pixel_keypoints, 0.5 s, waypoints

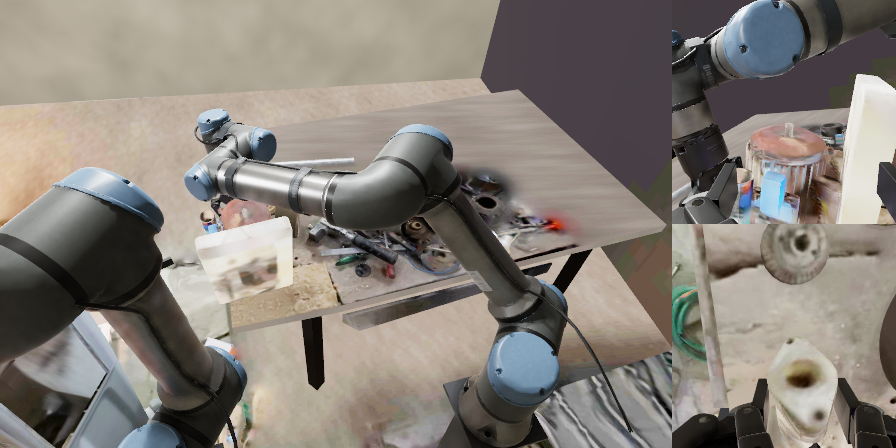R -254 -3 1191, 10 78 62, 96 -23 13, 44. L -358 40 900, 84 -42 35, 55 69 -47, 88. Camera 953, 0 -69 -72

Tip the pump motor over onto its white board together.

R398445500405501502413497498 L286579520350576498337514497
